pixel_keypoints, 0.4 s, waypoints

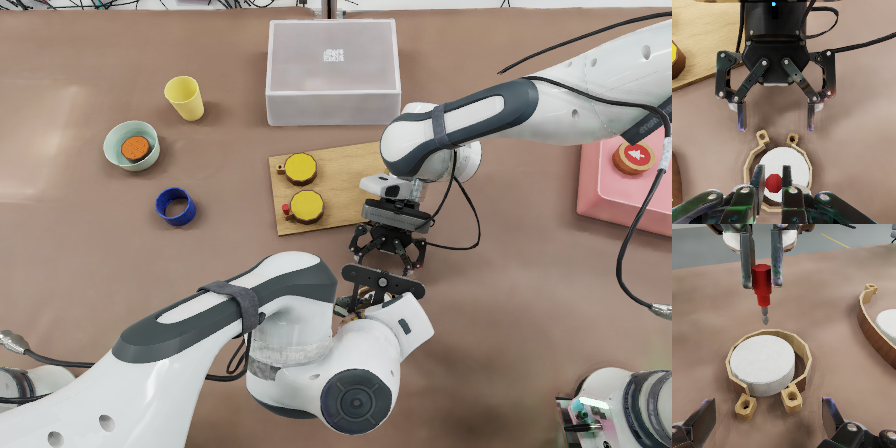R 87 112 867, -22 95 23, -96 -25 10, 84. L 72 143 761, 14 -12 98, 96 26 -11, 13. Camera 867, 0 -37 -93

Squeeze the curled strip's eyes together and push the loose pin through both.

R558505498565597500521579498 L535654497544621498534616497
